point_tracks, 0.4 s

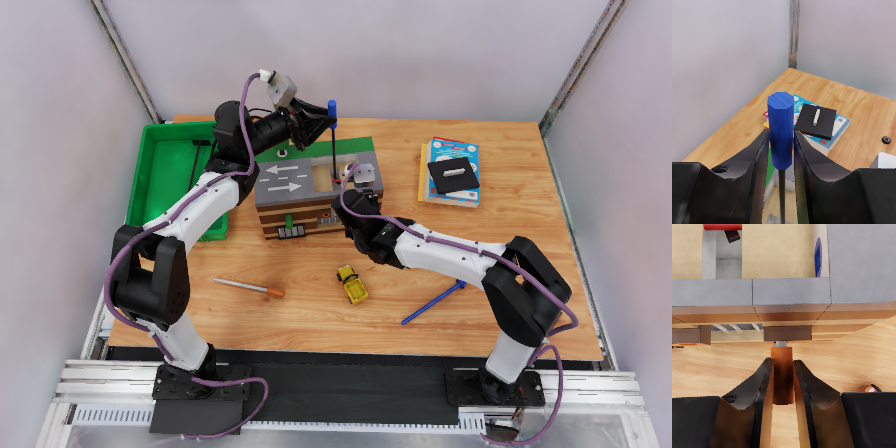R 47 -18 987, -10 -43 90, 99 -12 5, 16. L -15 -214 842, 87 -48 12, 48 75 -46, 15. Camera 960, 0 -51 -86
0: (364.8, 240.3, 0.879)
1: (348.8, 217.2, 0.986)
2: (364.1, 215.4, 0.988)
10: (274.7, 143.4, 0.828)
11: (332.7, 121.1, 0.834)
12: (324.2, 109.7, 0.850)

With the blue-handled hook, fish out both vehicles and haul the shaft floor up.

0: (364.6, 239.0, 0.881)
1: (352.0, 215.7, 0.988)
2: (360.6, 214.6, 0.989)
10: (274.7, 143.4, 0.828)
11: (330.9, 118.5, 0.837)
12: (326.1, 112.1, 0.847)
